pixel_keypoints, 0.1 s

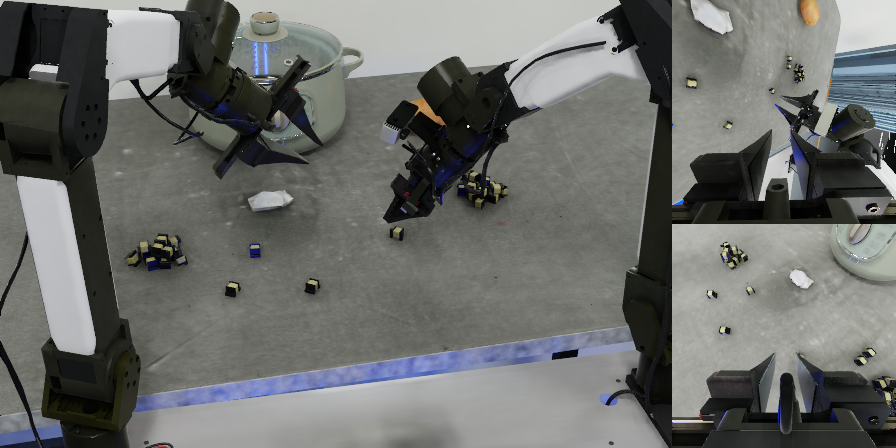R 77 -17 1313, -53 55 64, 40 -50 77, 26. L -33 -89 1208, 68 42 60, 63 -76 -18, 25. Camera 748, 0 -85 -53

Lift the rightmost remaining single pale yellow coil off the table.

R629388503566485502580457504 L397315501486367497460415499
